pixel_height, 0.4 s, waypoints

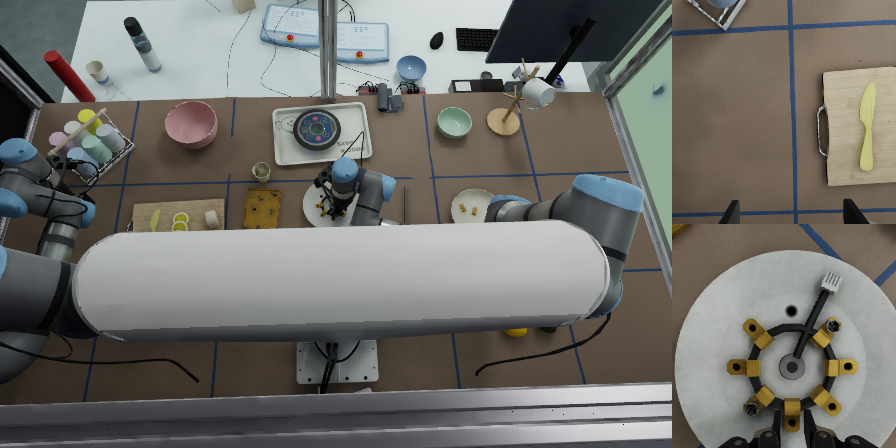R 36 1384 610, 0 100 0, 66 0 75, 23. L -808 1223 524, -2 99 -13, 100 2 -1, 88. Camera 1438, 1 93 37, 100 -1 0

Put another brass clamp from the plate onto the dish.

R345205098500507500501 L078214215500500500501
